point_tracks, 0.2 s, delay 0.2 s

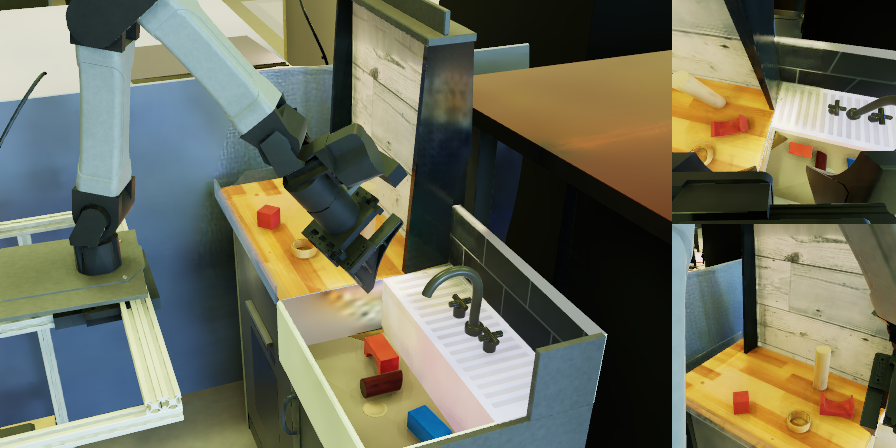R 21 69 1164, 49 52 70, 55 43 -71, 74. Camera 761, 0 -88 -48
0: (307.3, 228.9, 1.080)
1: (332.7, 257.5, 1.198)
2: (370.1, 289.1, 1.131)

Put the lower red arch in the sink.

0: (308.7, 192.8, 1.123)
1: (326.1, 226.3, 1.241)
2: (368.3, 250.3, 1.179)
